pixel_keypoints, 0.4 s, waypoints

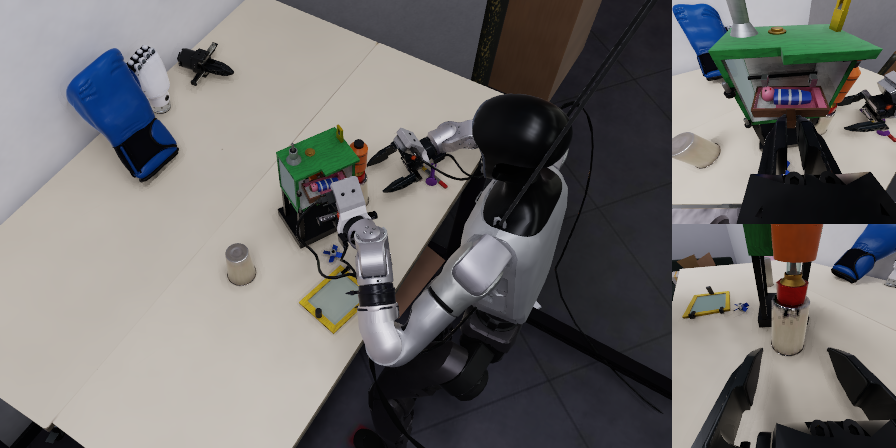R 95 -105 1504, -87 49 3, -41 -76 51, 75. L -5 -47 1319, -37 -50 78, 92 -32 22, 10. Camera 1237, 0 -56 -83

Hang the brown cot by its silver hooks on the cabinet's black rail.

R590388500554454499533404501 L523498511499453508489459509
